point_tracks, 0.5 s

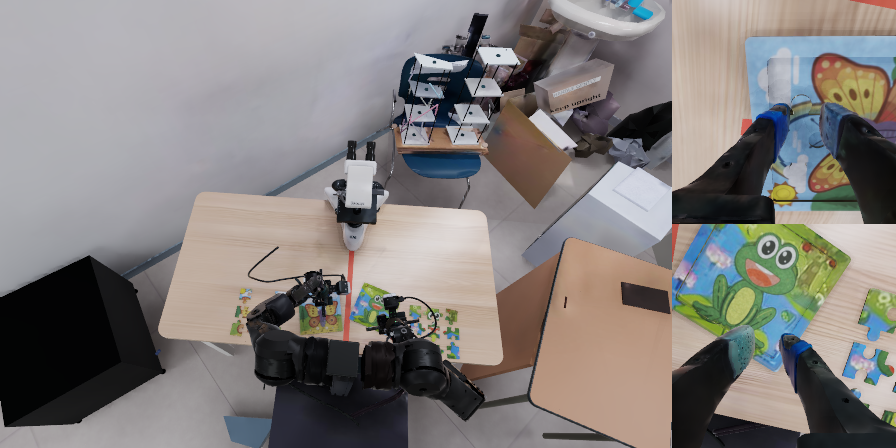R 170 307 1220, -8 -4 100, 99 -15 7, 20. L -31 269 1324, 20 44 88, 9 88 -46, 20. Camera 1319, 1 -46 -89
0: (395.9, 328.2, 1.100)
1: (381.3, 317.4, 1.218)
2: (393.0, 315.4, 1.221)
10: (319.4, 289.4, 1.219)
11: (327.9, 304.2, 1.314)
12: (327.1, 293.5, 1.333)

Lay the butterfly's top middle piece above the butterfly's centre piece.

0: (396.0, 328.2, 1.100)
1: (381.1, 317.5, 1.218)
2: (393.2, 315.4, 1.221)
10: (319.8, 290.2, 1.223)
11: (328.1, 305.0, 1.319)
12: (327.3, 294.2, 1.337)
